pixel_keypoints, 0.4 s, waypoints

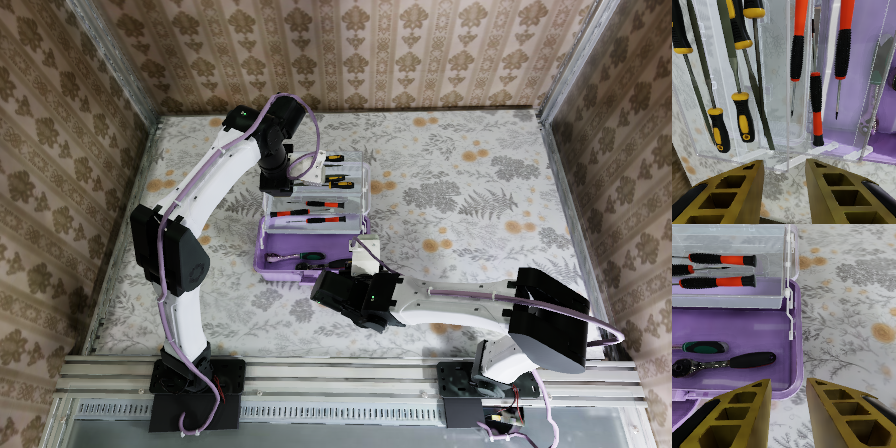R 59 89 902, 4 -35 93, 100 -3 -5, 23. L -115 -92 937, 7 28 96, -2 96 -28, 25. Camera 954, -5 -49 -87

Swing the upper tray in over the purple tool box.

R531605505523557501540558501 L438406503448459501450426504
